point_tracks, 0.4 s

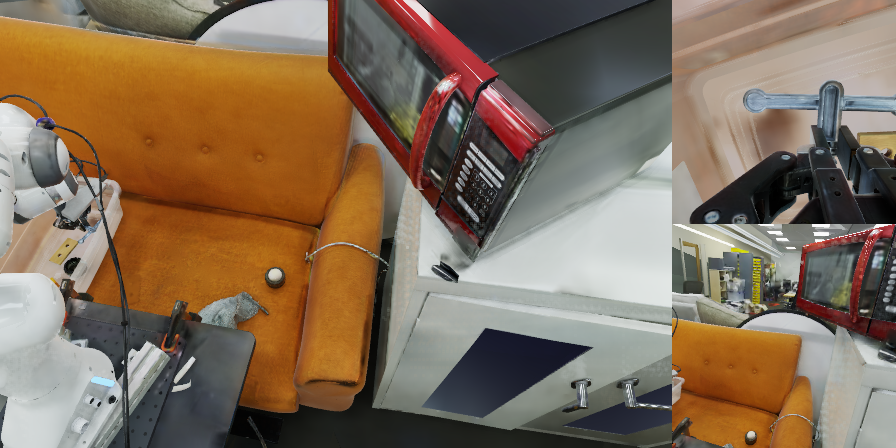R -769 4 1437, -2 58 82, -40 74 -53, 13. Camera 1339, 0 -52 -85
0: (65.8, 201.0, 1.338)
1: (87.3, 221.2, 1.445)
2: (79.8, 229.3, 1.428)

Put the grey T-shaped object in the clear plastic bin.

0: (69.8, 205.9, 1.365)
1: (89.3, 226.2, 1.469)
2: (85.0, 231.2, 1.459)
